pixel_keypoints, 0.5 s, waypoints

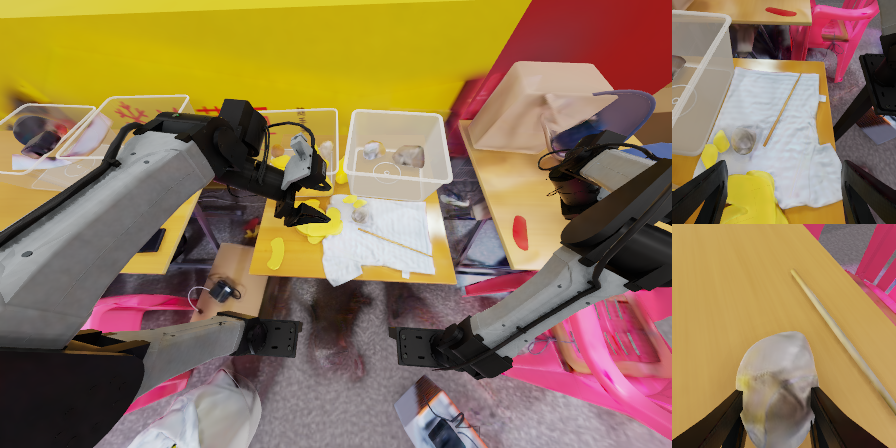R 684 -25 507, 78 50 37, -38 85 -37, 41. L -24 -46 389, 83 25 49, -1 89 -45, 76. Camera 509, -4 -44 -90

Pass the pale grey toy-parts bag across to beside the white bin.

R762447317774457344781488350 L430435500487499496489438503
